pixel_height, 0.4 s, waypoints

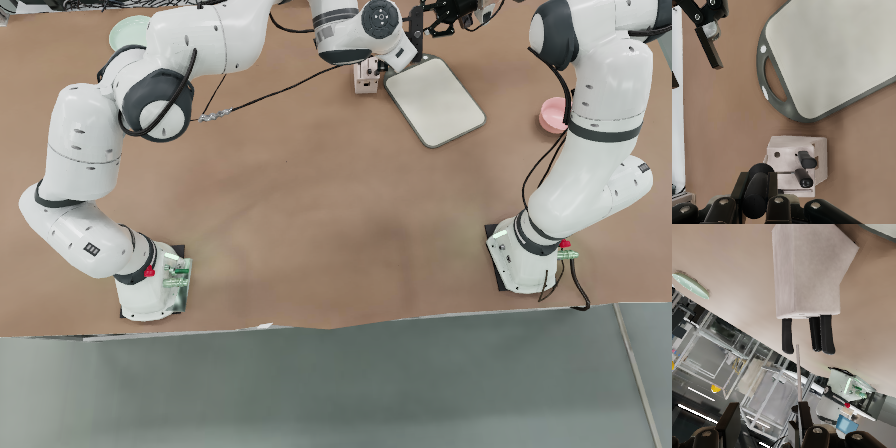R 222 835 895, -91 33 -27, 41 50 -76, 45. L 125 825 799, 13 81 57, 4 57 -82, 16. Camera 1078, 0 94 33, 100 0 0

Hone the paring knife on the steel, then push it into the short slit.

R414026242500500500499 L381055228496498504485
